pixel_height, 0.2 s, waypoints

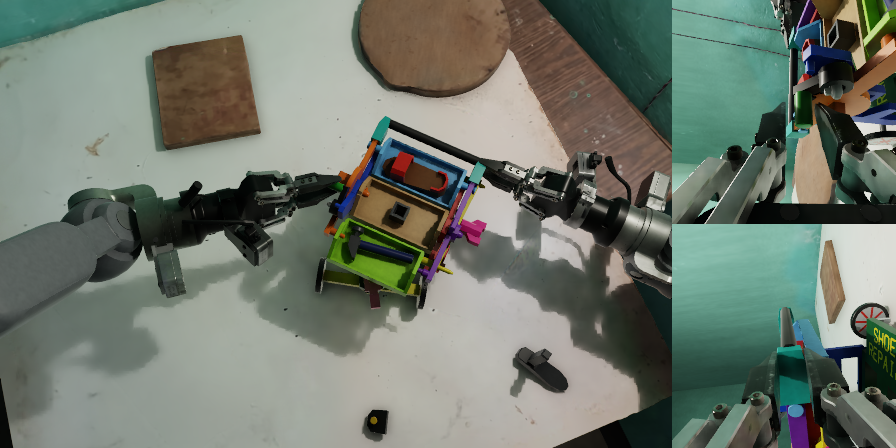R 204 778 360, -90 -2 43, -2 100 0, 21. L -5 743 318, 94 16 31, -10 97 -21, 22. Camera 922, 0 94 33, 100 0 0

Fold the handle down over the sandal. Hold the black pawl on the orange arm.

R483167144501500500515 L332185179500500500501
